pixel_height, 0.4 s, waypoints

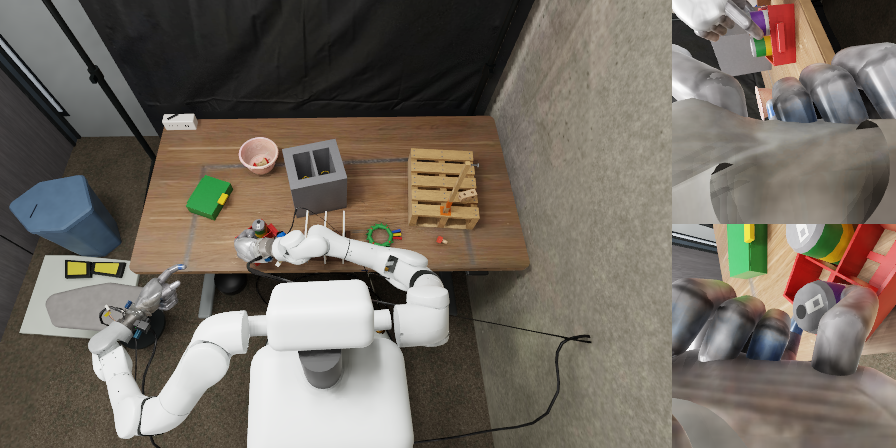R -297 1265 580, -5 72 69, 100 6 1, 45, tips -51 -142 219, -55 -210 221, -19 -163 137, 2 -167 131, 22 -172 125. L -511 1220 439, 96 -7 27, -17 65 74, 91, tips -54 115 214, -58 225 215, -11 152 136, 10 155 132, 31 158 127. Camera 1350, -1 89 46, 100 1 0

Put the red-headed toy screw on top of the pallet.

R255245085500500499513t498506500i499499500r500500500 L182280130500500500501t500500500i501498501
